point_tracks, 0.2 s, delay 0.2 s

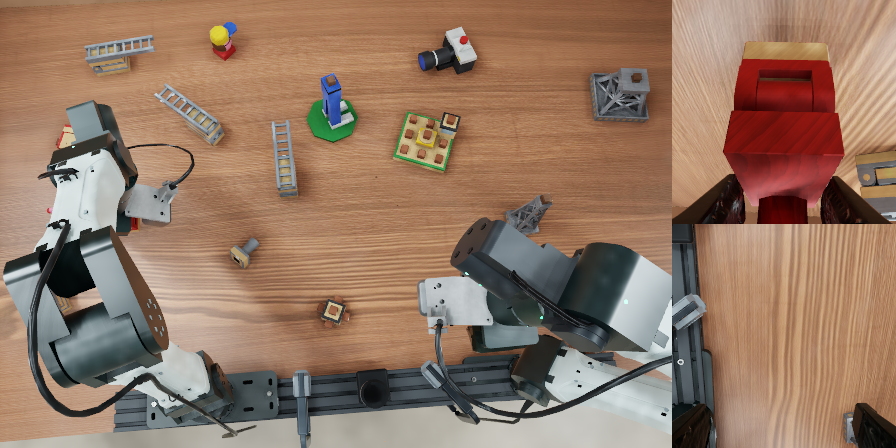R 175 99 673, -20 16 97, -7 -99 15, 68. L -379 -11 853, -46 30 84, 12 95 -27, 31. Camera 883, -1 -31 -95
0: (523.2, 299.1, 0.557)
1: (476.3, 336.2, 0.666)
2: (468.5, 267.3, 0.680)
10: (109.8, 191.6, 0.752)
11: (102.4, 232.3, 0.846)
12: (102.6, 202.4, 0.860)

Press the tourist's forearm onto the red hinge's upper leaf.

0: (523.0, 299.0, 0.557)
1: (476.3, 336.3, 0.666)
2: (468.5, 267.3, 0.680)
10: (117.2, 199.4, 0.770)
11: (106.4, 234.6, 0.863)
12: (107.1, 214.3, 0.874)
